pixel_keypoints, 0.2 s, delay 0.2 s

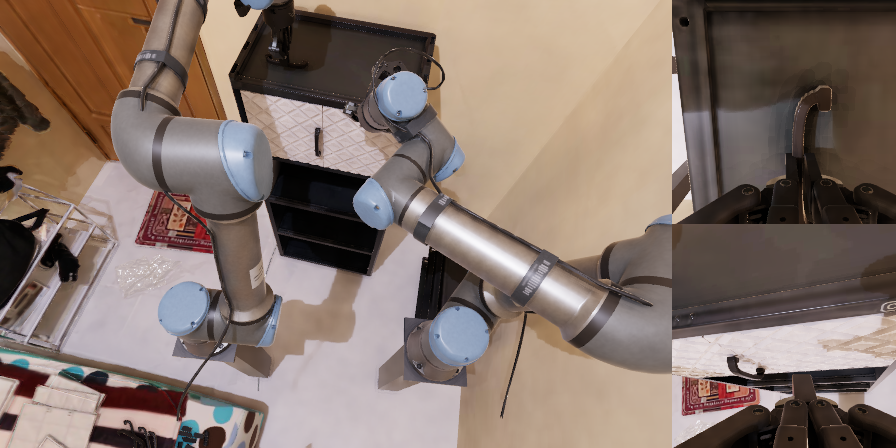R 67 -243 899, -13 -13 98, 92 34 17, 0. L -136 -429 987, -2 47 88, 22 -86 46, 8. Camera 1570, 2 -46 -89

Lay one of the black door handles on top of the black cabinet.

R539337500523345499532352501 L444194503450255501448262505
